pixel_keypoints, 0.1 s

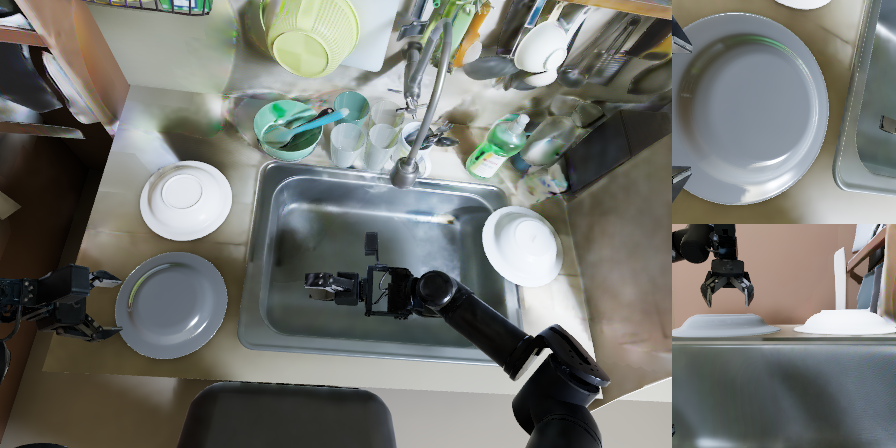R -74 133 838, -100 -5 4, 2 38 93, 107. L -410 154 742, 46 22 86, 20 92 -35, 81. Camera 847, 12 -37 -92

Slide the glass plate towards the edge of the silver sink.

R521598500 L218618514287661514286586511
